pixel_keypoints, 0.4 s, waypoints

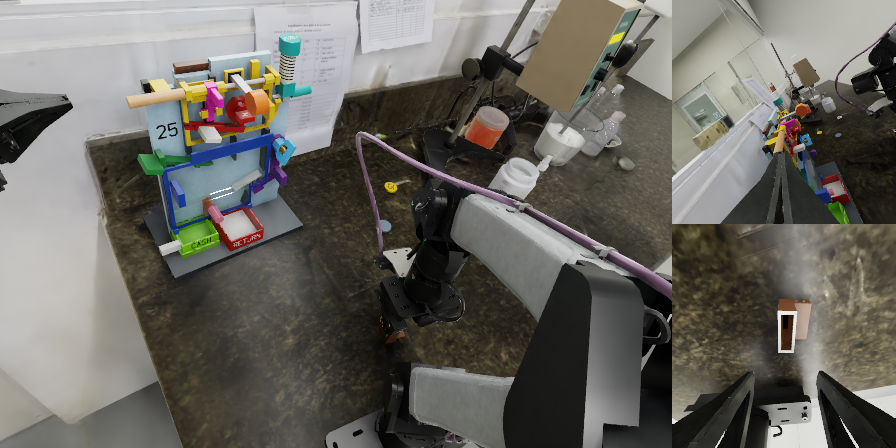R 106 155 590, -16 70 69, 93 -12 34, 52. L -275 -116 372, 79 -45 42, 48 87 2, 0. Camera 597, 20 -64 -74

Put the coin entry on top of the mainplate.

R590566522541635527583622529 L104391500226337500216310500
